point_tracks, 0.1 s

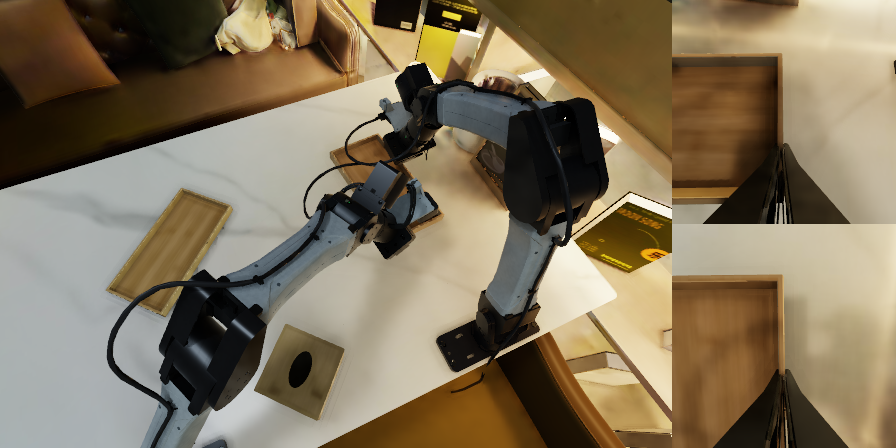R 143 -159 827, -17 21 96, 89 -39 24, 5. L 136 21 717, 55 16 82, 46 76 -46, 5. Camera 710, 0 -48 -88
0: (416.5, 133.4, 0.711)
1: (392.1, 158.7, 0.824)
2: (401.0, 155.0, 0.830)
10: (375.8, 225.0, 0.619)
11: (405.8, 238.7, 0.712)
12: (399.1, 229.4, 0.723)

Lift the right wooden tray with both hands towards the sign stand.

0: (432.1, 132.9, 0.703)
1: (407.5, 155.2, 0.818)
2: (415.0, 152.5, 0.822)
10: (384.4, 223.1, 0.628)
11: (413.6, 236.7, 0.719)
12: (408.9, 228.8, 0.728)
